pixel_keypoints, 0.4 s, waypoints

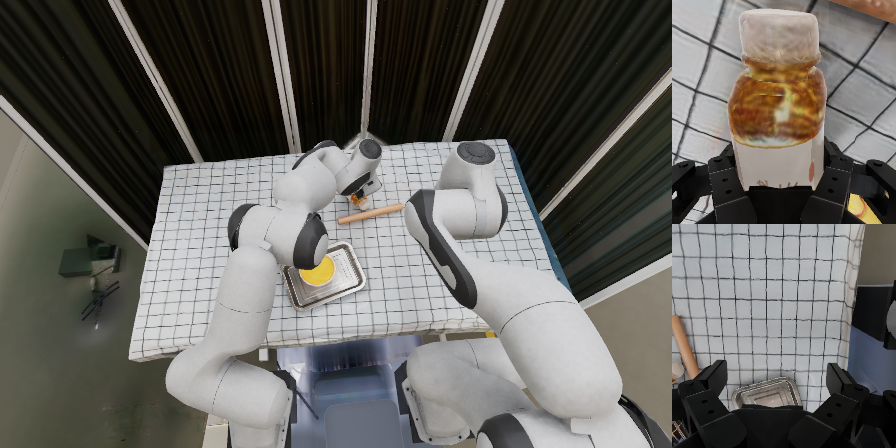R 254 27 962, -1 48 88, 4 87 -48, 85. L 56 -134 1373, -13 25 96, -85 47 -24, 59. Camera 1167, -2 -48 -88

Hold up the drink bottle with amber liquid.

L521422481511444486520437480
